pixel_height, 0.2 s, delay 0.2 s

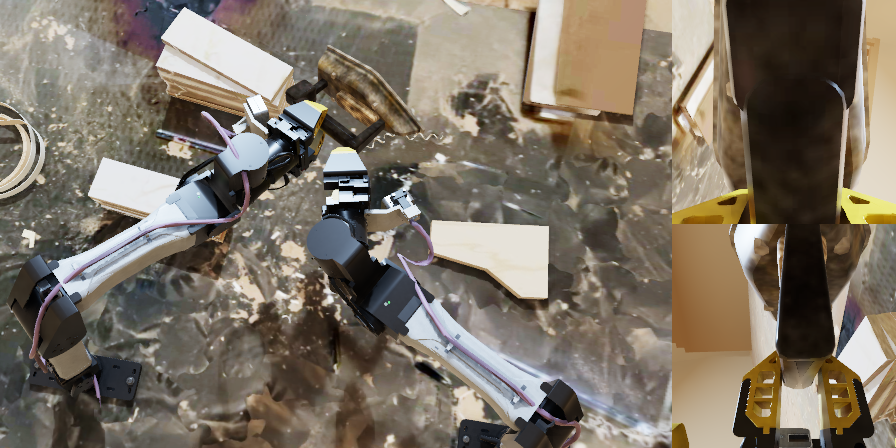R 14 896 320, -4 26 96, 2 97 -26, 77. L -22 932 421, 65 21 73, 0 -96 28, 26. Camera 1235, 0 97 26, 100 0 0

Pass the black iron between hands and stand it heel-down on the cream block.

R343146317498497501499 L321109332509500489474
